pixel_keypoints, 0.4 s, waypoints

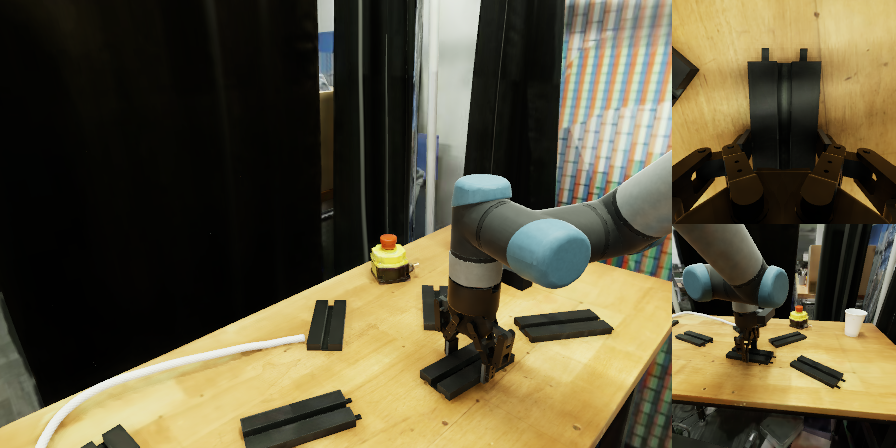R 213 222 696, 5 93 35, 55 27 -79, 60. Camera 477, -5 -94 -35

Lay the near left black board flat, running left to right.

R636604497610680506656726489
